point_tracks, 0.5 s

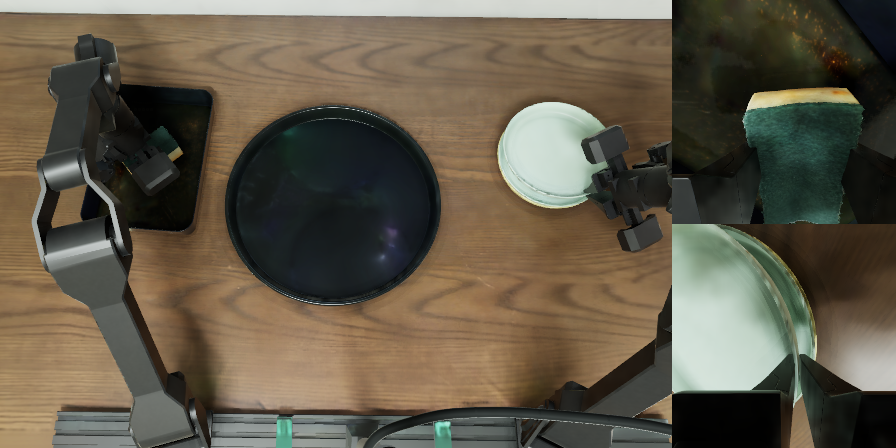R 415 -52 912, -22 -1 98, 41 91 10, 2. L -321 -111 950, 1 29 96, -63 -74 23, 38. Camera 900, 0 -33 -94
0: (646.5, 188.1, 0.795)
1: (588.2, 185.7, 0.911)
2: (593.0, 197.9, 0.913)
10: (119.5, 126.6, 0.836)
11: (137.2, 146.6, 0.957)
12: (156.1, 171.1, 0.944)

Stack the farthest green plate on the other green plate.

0: (644.0, 189.3, 0.801)
1: (586.7, 187.7, 0.917)
2: (591.1, 198.8, 0.919)
10: (123.1, 132.5, 0.851)
11: (146.4, 159.3, 0.968)
12: (152.8, 167.6, 0.964)
